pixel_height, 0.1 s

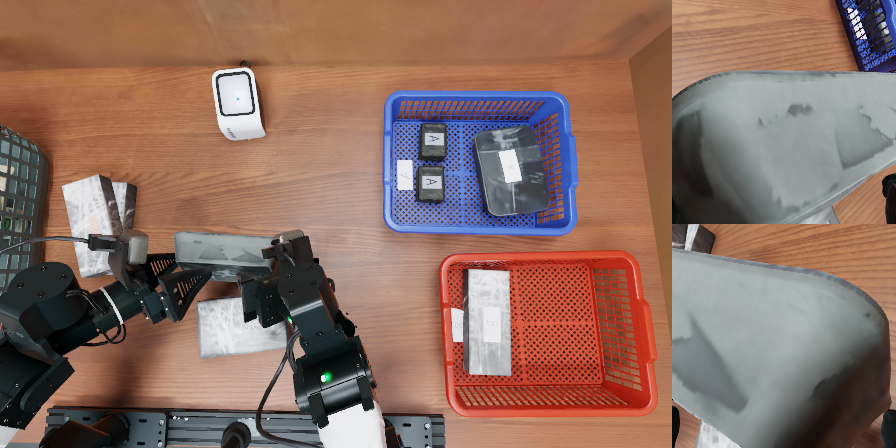R -139 559 -5, -64 64 43, 77 57 29, 83. L -257 537 3, 63 61 48, 77 -57 -29, 86. Camera 699, -4 99 13, 100 4 0

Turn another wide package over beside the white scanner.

R259271122538489503499 L210272123531513500500
